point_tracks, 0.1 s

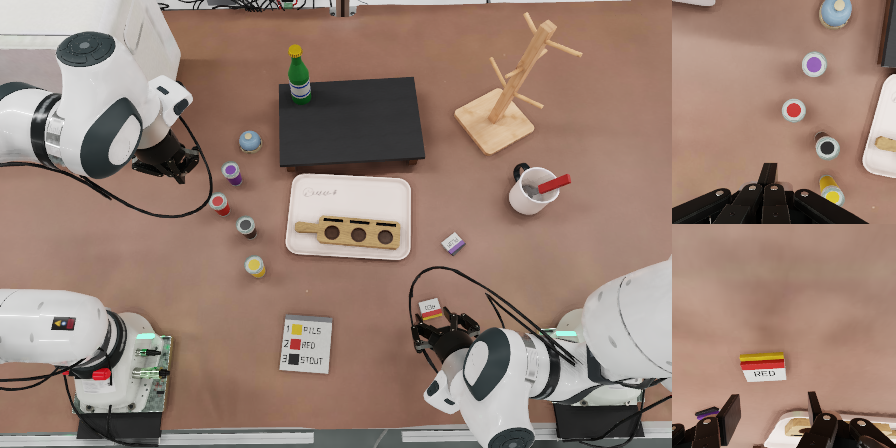R 213 203 965, -15 -31 94, -97 22 -8, 61. L -311 -94 869, 1 35 93, 99 -14 4, 1. Camera 1037, -2 -35 -94
0: (453.9, 347.3, 0.852)
1: (449.5, 311.5, 0.968)
2: (414.7, 320.2, 0.962)
10: (155.9, 145.3, 0.757)
11: (185.2, 176.1, 0.870)
12: (174.8, 177.5, 0.869)

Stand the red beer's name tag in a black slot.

0: (460.7, 345.2, 0.852)
1: (455.4, 308.0, 0.966)
2: (420.5, 317.0, 0.960)
10: (155.8, 145.2, 0.757)
11: (185.1, 176.0, 0.870)
12: (174.9, 177.4, 0.869)
